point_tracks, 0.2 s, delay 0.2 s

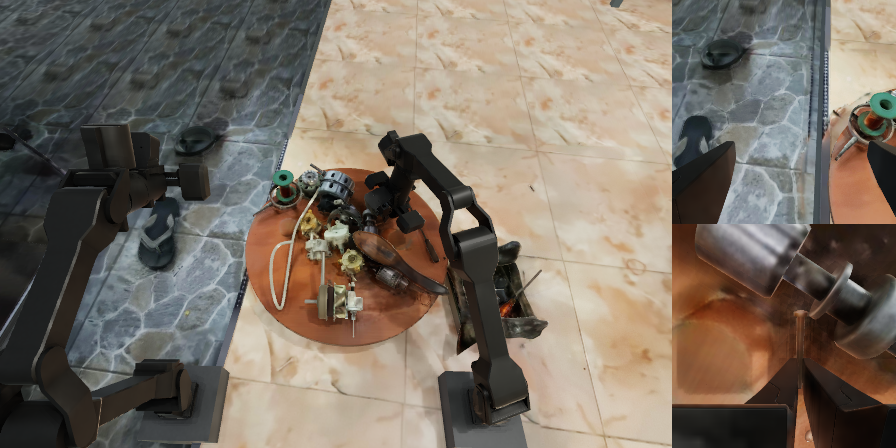R 134 -14 962, -15 61 78, -49 -73 48, 1. L -313 -94 692, 1 -32 95, 100 0 -1, 69. Camera 823, 0 -55 -84
0: (399.6, 187.3, 0.869)
1: (388.9, 221.6, 0.957)
2: (384.4, 215.8, 0.967)
10: (138.2, 189.1, 0.579)
11: (194.7, 174.8, 0.692)
12: (148.3, 174.8, 0.693)

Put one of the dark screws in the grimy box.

0: (400.7, 185.5, 0.862)
1: (389.6, 219.8, 0.950)
2: (385.4, 214.3, 0.960)
10: (138.2, 189.1, 0.579)
11: (194.8, 174.8, 0.692)
12: (148.0, 174.8, 0.693)
